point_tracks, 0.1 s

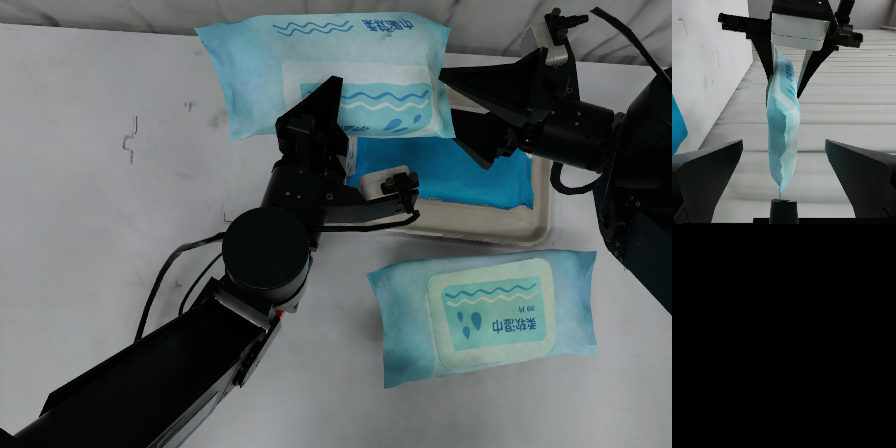R 99 -114 574, -96 -29 6, 0 -22 -98, 78. L -4 -114 572, 29 -90 32, 2 -33 -94, 31. Camera 712, 0 -22 -97
0: (574.8, 135.3, 0.566)
1: (436.8, 119.1, 0.622)
2: (455.1, 74.4, 0.526)
10: (290.0, 216.5, 0.533)
11: (332.0, 82.2, 0.548)
12: (331.4, 111.4, 0.596)

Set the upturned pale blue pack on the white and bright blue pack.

0: (535.7, 124.5, 0.569)
1: (402.5, 106.8, 0.616)
2: (412.3, 67.4, 0.538)
10: (289.7, 216.0, 0.533)
11: (331.8, 92.2, 0.564)
12: (331.6, 104.0, 0.583)
